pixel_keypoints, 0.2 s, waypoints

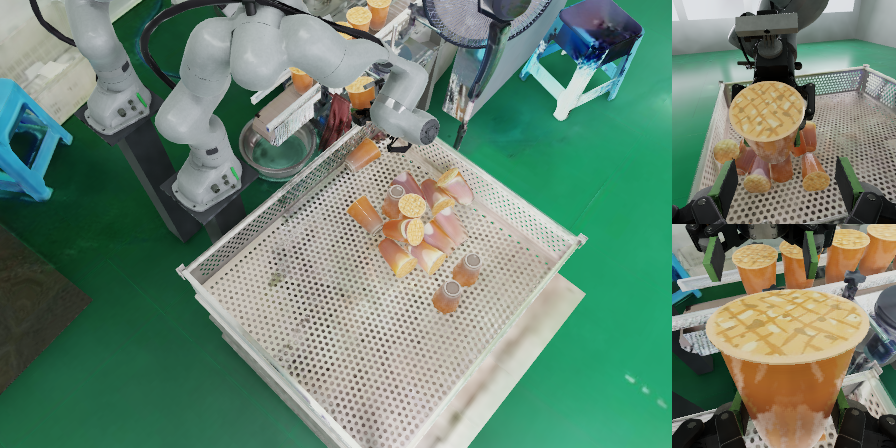R 83 -362 1610, -46 -38 80, 84 -49 24, 68. L 13 -445 1592, 55 81 -22, -83 49 -26, 88. Camera 1399, 0 -47 -88

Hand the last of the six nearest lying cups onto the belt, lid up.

R546334493518327496530318490 L485237500493291499522269501
